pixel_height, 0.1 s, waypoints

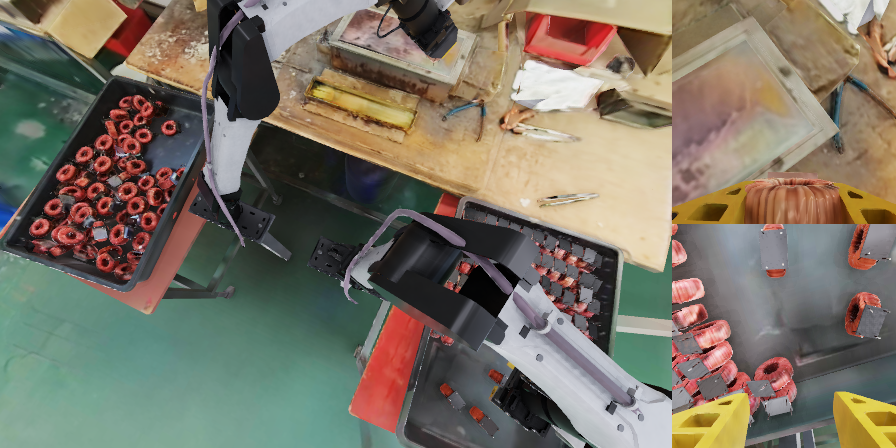R 290 522 -137, 5 100 -5, -62 0 -78, 42. L 205 442 513, 60 75 26, 49 -9 -87, 36. Camera 654, -1 96 26, 100 1 0

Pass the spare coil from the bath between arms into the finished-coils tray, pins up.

R520283156490442478500 L424056217406469477464
